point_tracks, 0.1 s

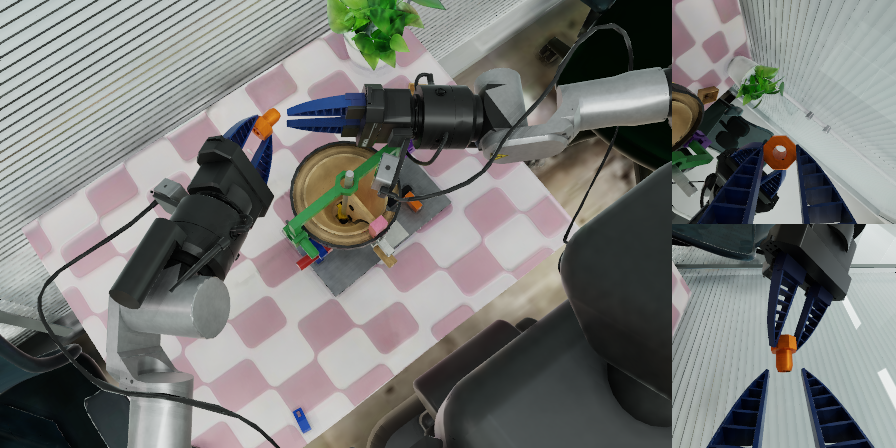R -53 -147 863, -99 3 -10, 9 -25 -97, 33. L -100 -123 847, 29 -76 58, -45 -64 -62, 30. Camera 1120, 0 -25 -97
0: (384.7, 114.0, 0.875)
1: (296.4, 123.0, 0.888)
2: (297.6, 107.1, 0.837)
10: (225.4, 198.2, 0.777)
11: (250.8, 117.5, 0.832)
12: (270.6, 145.1, 0.862)

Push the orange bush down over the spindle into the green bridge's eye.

0: (394.2, 107.7, 0.878)
1: (306.1, 117.0, 0.891)
2: (307.9, 100.6, 0.840)
10: (227.6, 197.5, 0.774)
11: (261.4, 126.8, 0.840)
12: (268.1, 138.3, 0.852)
